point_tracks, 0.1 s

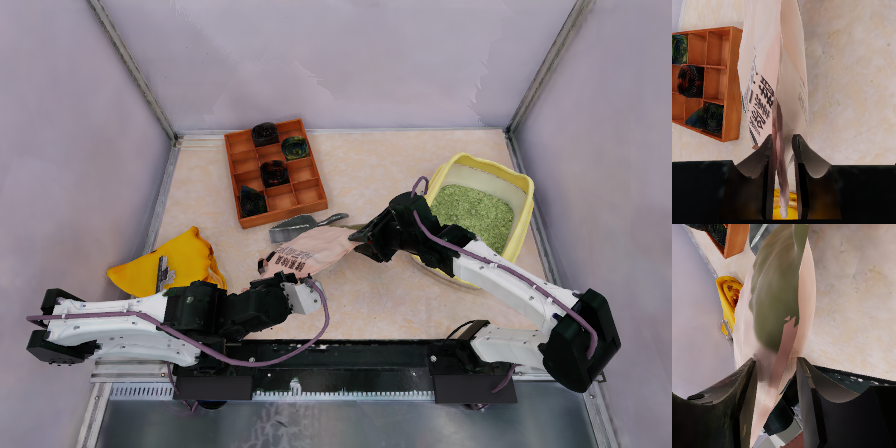R 51 39 873, -55 -8 83, 50 76 41, 29. L -104 121 786, 52 -29 80, 36 93 11, 10. Camera 970, -3 -50 -87
0: (392.1, 247.5, 0.773)
1: (352.5, 232.6, 0.863)
2: (362.6, 248.4, 0.883)
10: (246.0, 308.1, 0.689)
11: (289.2, 287.8, 0.787)
12: (283.9, 274.7, 0.784)

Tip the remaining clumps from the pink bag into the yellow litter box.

0: (392.8, 227.6, 0.712)
1: (348.9, 226.9, 0.802)
2: (353.4, 234.1, 0.809)
10: (241.9, 288.8, 0.645)
11: (292.9, 278.2, 0.737)
12: (290.0, 268.5, 0.739)
